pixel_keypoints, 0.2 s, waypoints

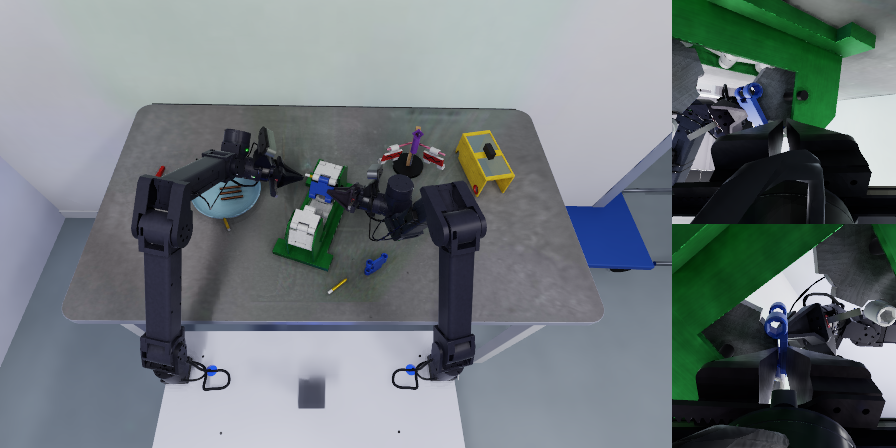R -13 -87 1008, -95 -26 16, -25 36 -90, 6. L -100 -127 1019, 91 11 41, -18 -77 61, 0. Camera 928, 2 -52 -85

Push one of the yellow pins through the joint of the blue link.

R538469500496451496494453504 L418421501462424499464430497
